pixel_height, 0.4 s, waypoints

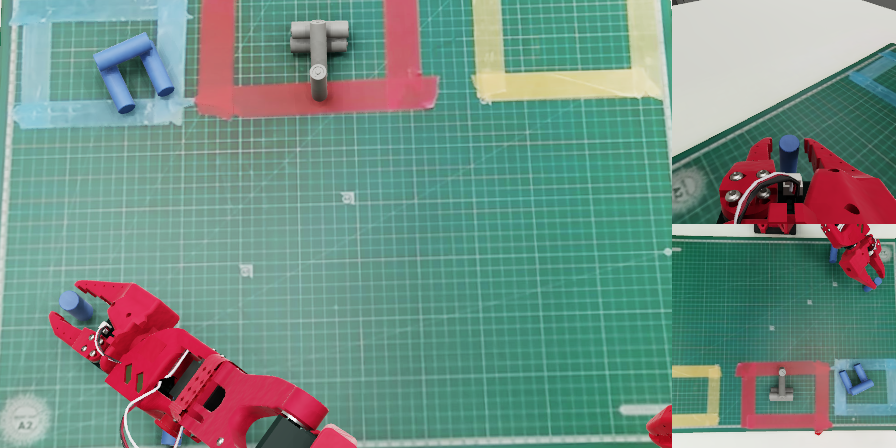R -218 816 156, -71 49 50, 58 0 81, 24. Camera 871, -1 96 26, 100 1 0

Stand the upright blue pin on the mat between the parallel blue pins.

R071312049500499500498
